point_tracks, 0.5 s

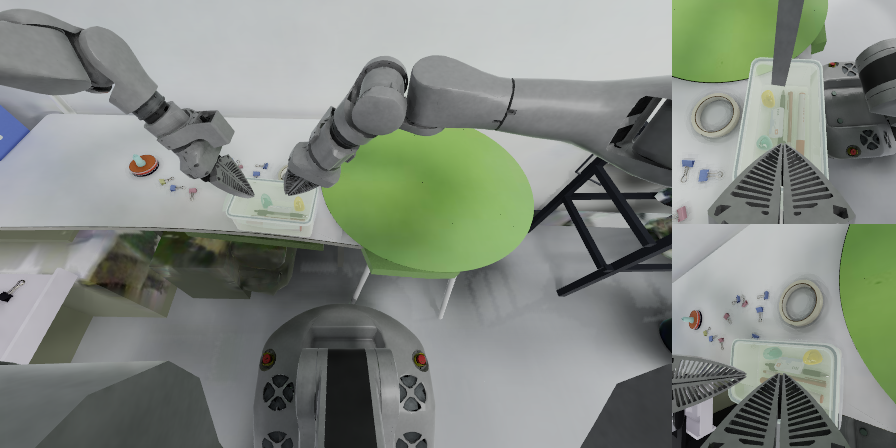R -109 -81 643, -51 29 81, 84 35 41, 0. L -214 -74 659, 43 51 74, -9 84 -53, 0. Base. Head 0 57. Camera 608, 0 -54 -84
0: (312.3, 166.6, 0.546)
1: (286.1, 188.0, 0.639)
2: (293.9, 191.4, 0.648)
10: (209.8, 159.4, 0.570)
11: (246.9, 196.8, 0.654)
12: (249.0, 190.4, 0.664)
base: (0.000, 0.000, 0.000)
head: (0.000, 1.003)

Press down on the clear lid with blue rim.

0: (313.3, 171.9, 0.558)
1: (287.5, 192.2, 0.651)
2: (295.1, 195.4, 0.659)
base: (0.000, 0.000, -0.001)
